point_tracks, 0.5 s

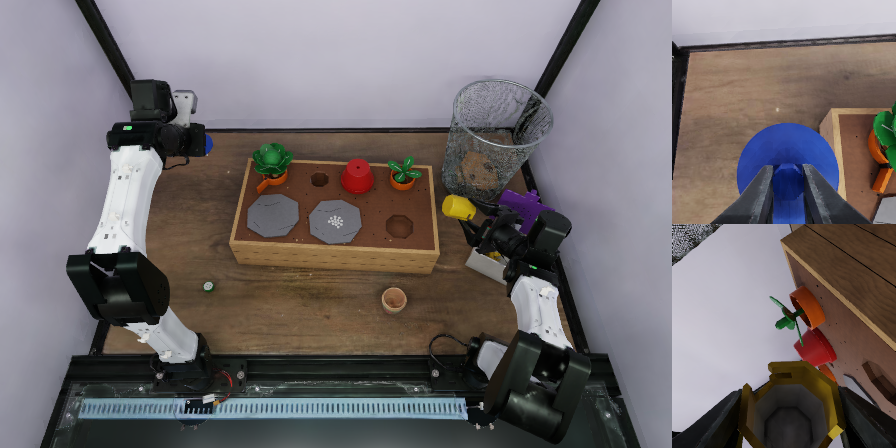R 299 -29 889, -51 -57 65, -30 82 49, 46. L -316 -189 882, 5 -21 98, 100 5 -4, 15. Camera 938, 0 -53 -85
0: (510.9, 243.0, 0.811)
1: (475.6, 198.4, 0.873)
2: (462.0, 223.0, 0.905)
10: (170.1, 139.3, 0.765)
11: (202.2, 139.8, 0.882)
12: (187.0, 139.2, 0.883)

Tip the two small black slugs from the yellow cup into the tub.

0: (468.3, 230.4, 0.800)
1: (436.2, 199.8, 0.891)
2: (435.7, 207.4, 0.902)
10: (170.2, 139.3, 0.765)
11: (199.1, 139.7, 0.882)
12: (190.3, 139.4, 0.883)
